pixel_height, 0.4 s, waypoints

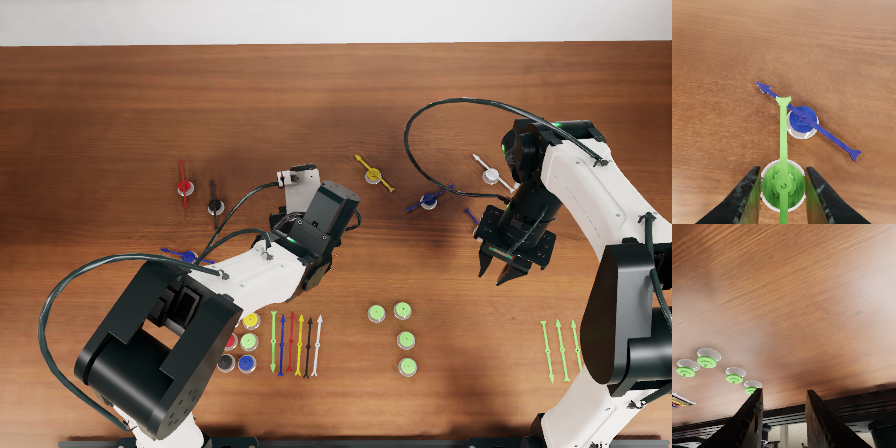R 224 798 252, -18 92 -34, 88 0 -47, 23. L -64 846 371, -13 72 68, 99 2 16, 24. Camera 897, -1 92 38, 100 1 0

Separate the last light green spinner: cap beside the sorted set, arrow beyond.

R440253094490532504501 L349249064501562499476
